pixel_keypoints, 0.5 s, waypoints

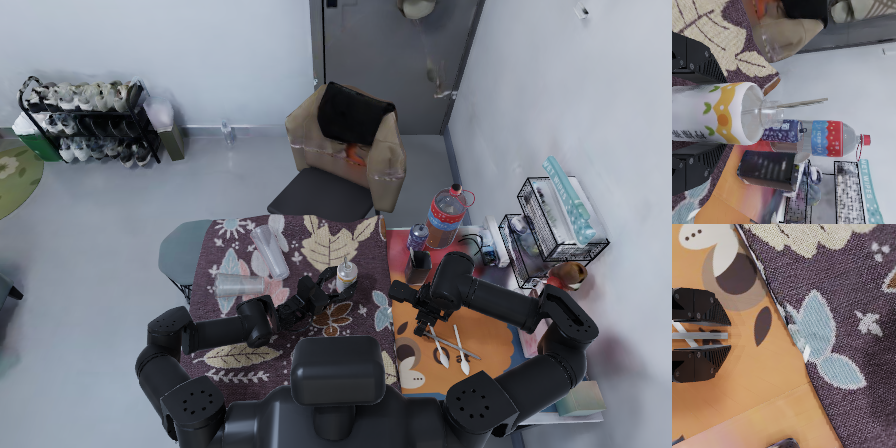R 262 321 1243, -1 56 83, 44 -74 51, 22. L 39 170 1291, 71 -39 58, 67 62 -40, 63. Camera 1245, 1 -55 -83

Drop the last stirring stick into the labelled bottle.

R591634509582662510586649506 L485606500520589502504567498
